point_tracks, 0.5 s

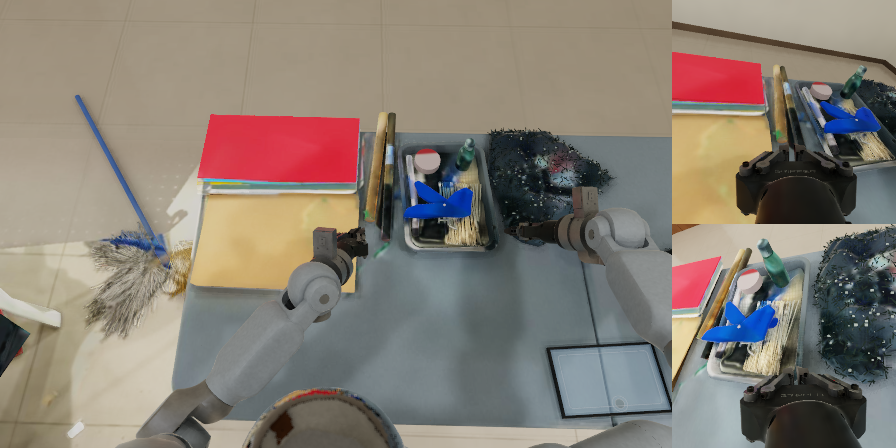R 394 15 1301, -38 -1 92, 92 0 38, 6. L 57 12 1284, 33 -36 87, 94 8 -33, 8. Camera 1253, 0 -46 -89
0: (546.4, 231.7, 1.190)
1: (503.7, 230.6, 1.296)
2: (513.0, 230.5, 1.306)
10: (344.3, 250.7, 1.179)
11: (367.3, 229.8, 1.279)
12: (355.3, 228.8, 1.288)

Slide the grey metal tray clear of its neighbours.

0: (558.1, 220.8, 1.208)
1: (517.0, 227.4, 1.315)
2: (524.0, 227.8, 1.322)
10: (376.2, 253.0, 1.214)
11: (394.4, 235.5, 1.318)
12: (386.0, 235.1, 1.324)
